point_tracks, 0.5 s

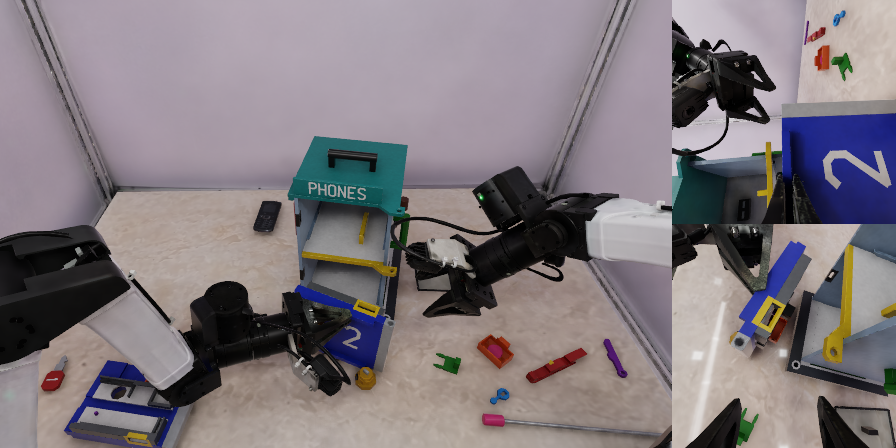R 143 108 671, -69 48 54, -5 -77 63, 59. L 11 144 663, 94 -16 31, -8 78 62, 7. Camera 664, 0 -76 -65
0: (496.5, 259.2, 0.607)
1: (432.8, 316.3, 0.647)
2: (423.3, 271.7, 0.696)
10: (265.8, 336.4, 0.625)
11: (342.2, 323.3, 0.671)
12: (343.7, 312.0, 0.654)

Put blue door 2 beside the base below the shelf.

0: (496.5, 259.2, 0.607)
1: (432.9, 316.6, 0.646)
2: (423.2, 271.3, 0.697)
10: (269.6, 326.8, 0.634)
11: (346.3, 308.6, 0.669)
12: (346.4, 300.8, 0.655)
